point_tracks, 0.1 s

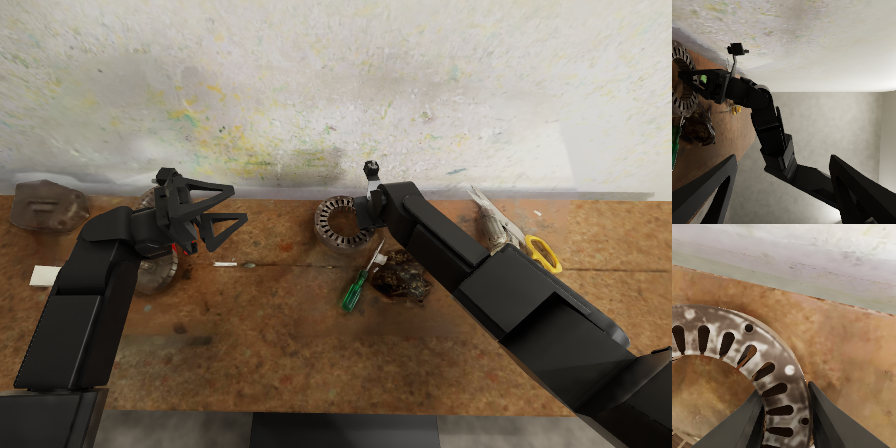R 70 -11 703, -23 21 95, 96 -13 26, 32. L -157 -27 459, 94 -30 17, 1 -49 -87, 73. Base. Camera 639, 0 -50 -87
0: (385.7, 205.6, 0.589)
1: (355.5, 220.6, 0.696)
2: (376.1, 217.8, 0.709)
10: (151.7, 229.8, 0.438)
11: (223.8, 188.2, 0.418)
12: (241.6, 221.5, 0.499)
base: (0.000, 0.000, 0.000)

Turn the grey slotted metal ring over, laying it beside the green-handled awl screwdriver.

0: (380.0, 207.4, 0.598)
1: (361.6, 221.2, 0.712)
2: (369.5, 219.6, 0.716)
10: (151.8, 229.8, 0.438)
11: (223.9, 188.4, 0.418)
12: (241.7, 221.5, 0.499)
base: (0.000, 0.000, -0.001)
